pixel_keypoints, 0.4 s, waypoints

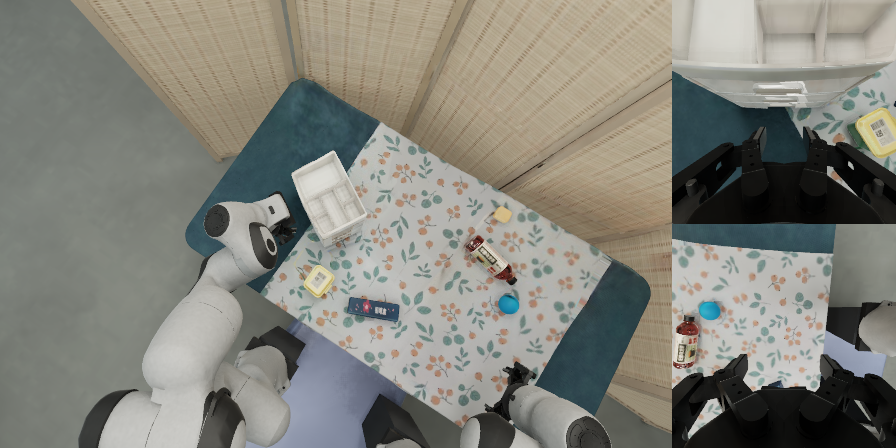R 378 385 871, 2 19 98, -52 84 -15, 85. L -141 -6 1092, 34 0 94, 44 88 -16, 45. Camera 1241, 0 -18 -98

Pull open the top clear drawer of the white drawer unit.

L443487523468505520458471521
